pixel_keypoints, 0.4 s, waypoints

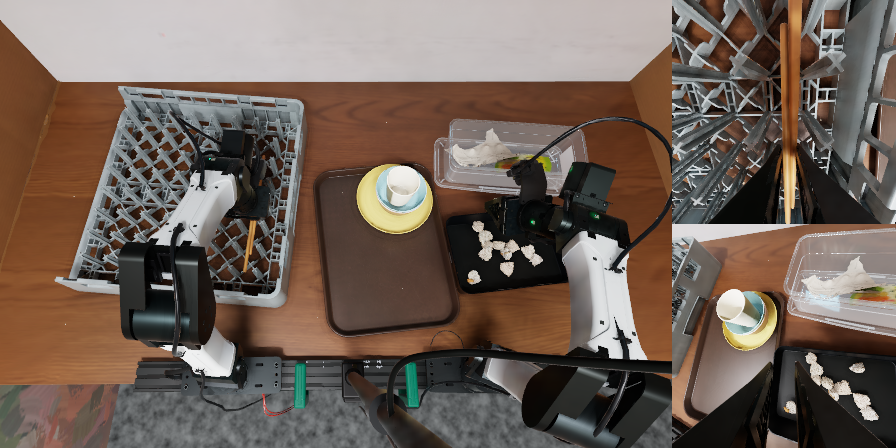R 318 -35 788, -33 -23 92, 94 -12 31, 21. L -185 -31 882, 1 21 98, 100 8 -3, 13. Camera 900, 1 -35 -94

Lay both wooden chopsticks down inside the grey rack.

R706493500648476499666472501 L406465519424490516414488515
